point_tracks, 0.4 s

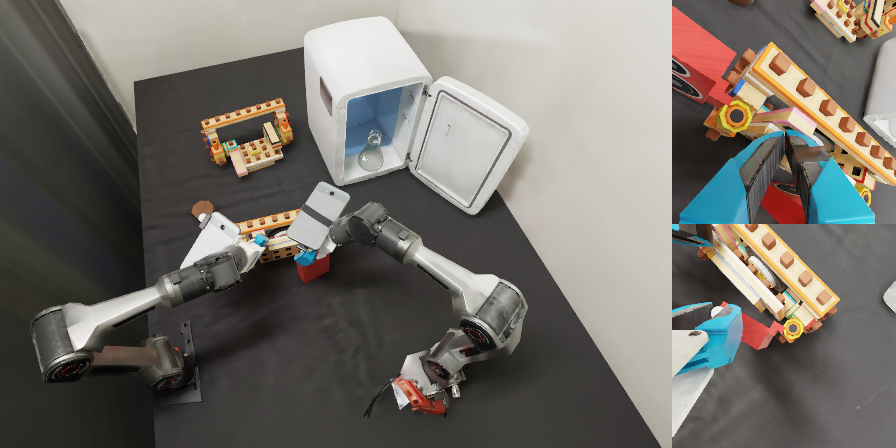R -80 75 983, -47 20 86, 49 -75 45, 17. L -189 50 995, 0 -16 99, 59 -80 -13, 0. Camera 1030, 1 -51 -86
0: (325.4, 247.1, 0.880)
1: (299.7, 260.3, 0.974)
2: (307.6, 248.6, 0.991)
10: (250.6, 255.1, 0.877)
11: (263.1, 240.8, 0.994)
12: (258.6, 247.1, 0.997)

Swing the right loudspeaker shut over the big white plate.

0: (316.7, 239.7, 0.888)
1: (293.9, 250.8, 0.986)
2: (298.2, 244.6, 0.995)
10: (250.7, 255.1, 0.877)
11: (263.2, 240.8, 0.994)
12: (258.5, 247.2, 0.997)
